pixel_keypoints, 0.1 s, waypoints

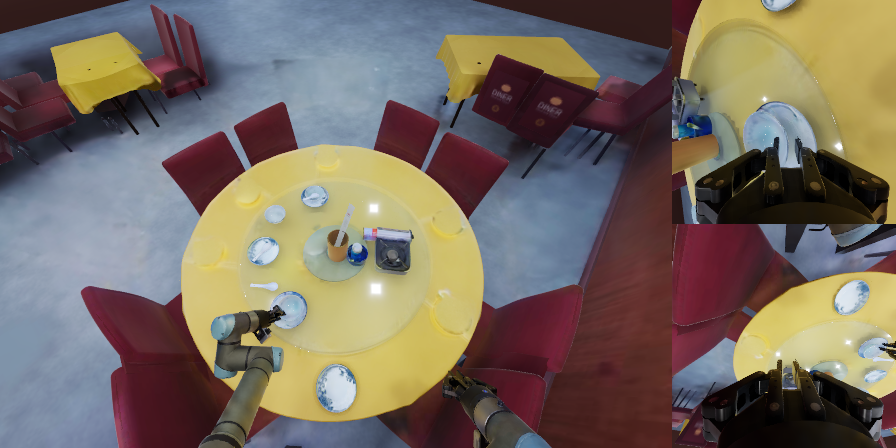R 328 419 704, 2 10 99, -100 -4 2, 19. L -241 396 1108, 43 19 88, -67 72 18, 28. Camera 1224, 0 -55 -83

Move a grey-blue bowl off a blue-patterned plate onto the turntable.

R642765500627727500610726500 L427641503441643503449629501
